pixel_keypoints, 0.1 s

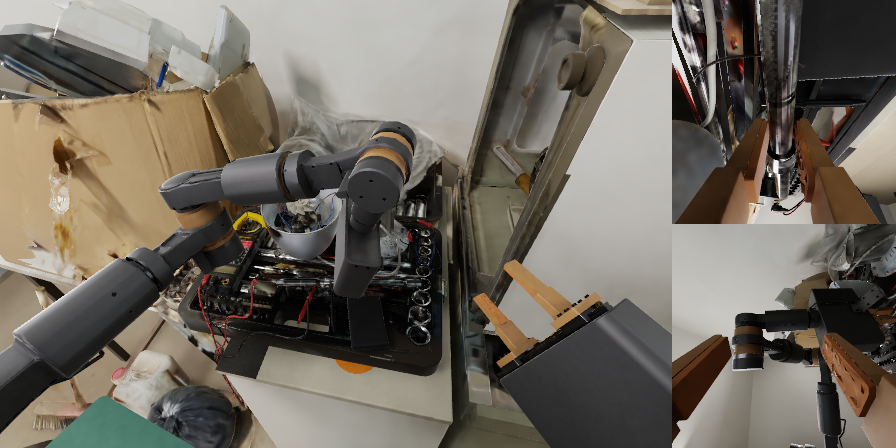R 165 66 318, -48 -69 55, -19 69 70, 49. L 9 94 557, -19 65 74, -4 74 -67, 14. Base. Head 24 44. Camera 506, -7 -74 -67

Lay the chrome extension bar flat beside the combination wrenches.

R780780501688566495646627505 L524512480506582496506567478 B500500500 E500500
